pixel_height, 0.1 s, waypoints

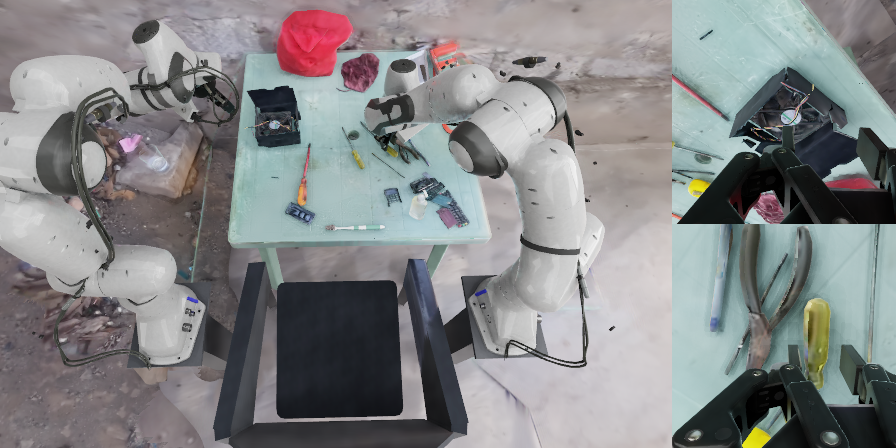R 180 1100 840, 0 100 0, -76 1 -66, 38. L -332 903 830, 24 94 25, -73 1 68, 55. Camera 1135, 0 90 44, 100 0 0

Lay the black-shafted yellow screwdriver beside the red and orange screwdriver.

R388147021500500501499 L226106232500500500499
